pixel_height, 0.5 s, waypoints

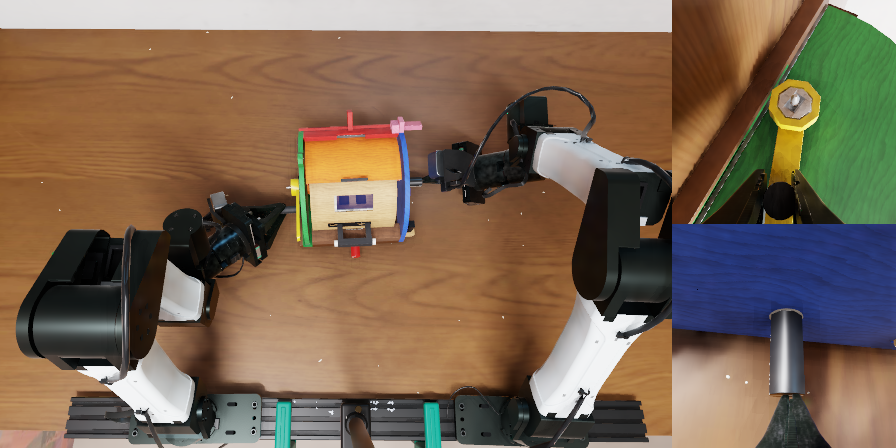R 169 748 337, -77 62 13, -5 -26 97, 0. L -100 732 272, 68 32 66, -3 -89 46, 13. Camera 786, 0 95 32, 100 0 0

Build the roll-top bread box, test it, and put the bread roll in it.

R429182037499500500500 L283211053500500500487
